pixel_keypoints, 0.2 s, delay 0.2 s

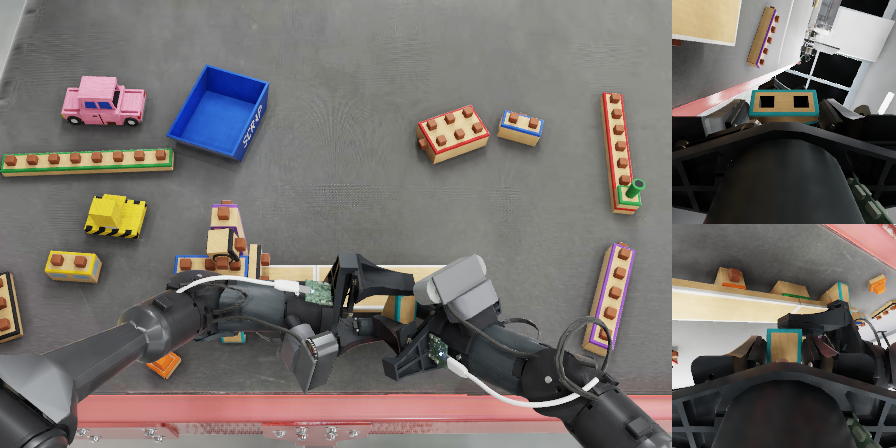R 76 108 742, -60 -16 79, -78 35 -52, 31. L 67 97 733, 98 4 22, 19 -68 -71, 63. Camera 840, 3 -46 -88

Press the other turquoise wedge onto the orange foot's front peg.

R644689498572635488559646510 L454621500568585493547659507
